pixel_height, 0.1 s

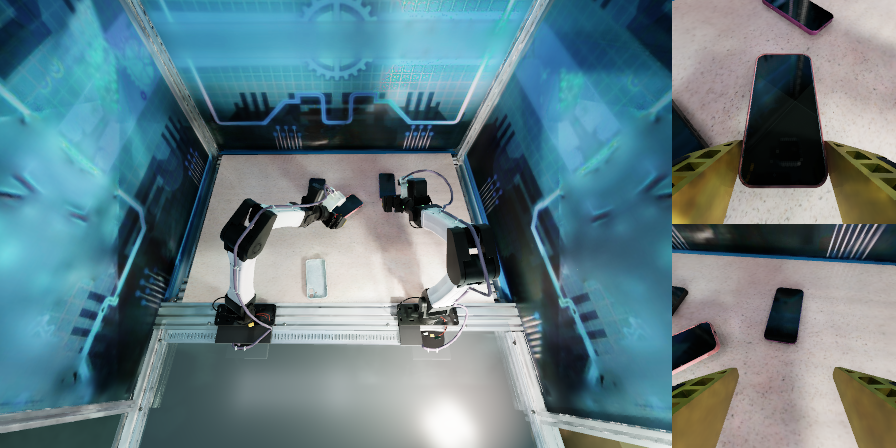R 239 872 605, -12 69 71, 99 2 15, 92. L -7 935 582, 55 72 42, 65 -5 -76, 74. Camera 972, -1 87 50, 100 1 0

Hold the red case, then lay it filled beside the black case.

R400201095497501499501 L338200078513473494458
